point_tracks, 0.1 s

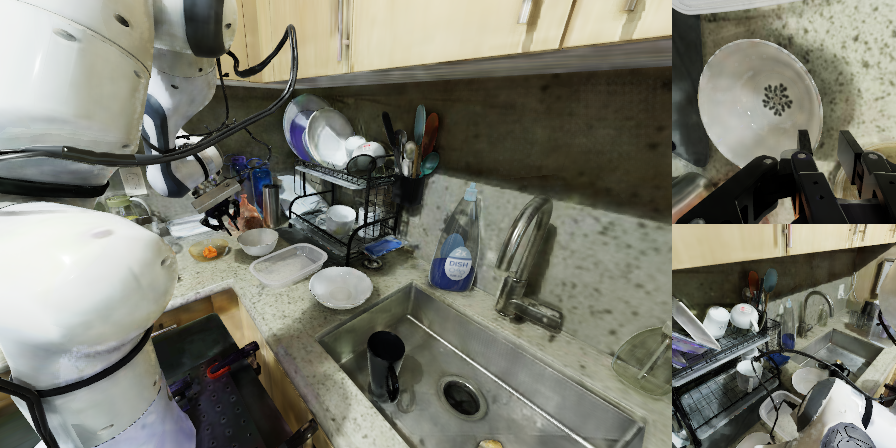R -350 20 882, 27 75 61, -71 58 -40, 26. Camera 507, 2 -91 -41
0: (212.9, 201.4, 0.809)
1: (238.4, 225.8, 0.891)
2: (226.5, 233.9, 0.872)

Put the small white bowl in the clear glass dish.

0: (213.5, 203.1, 0.811)
1: (238.9, 227.4, 0.893)
2: (227.1, 235.4, 0.875)
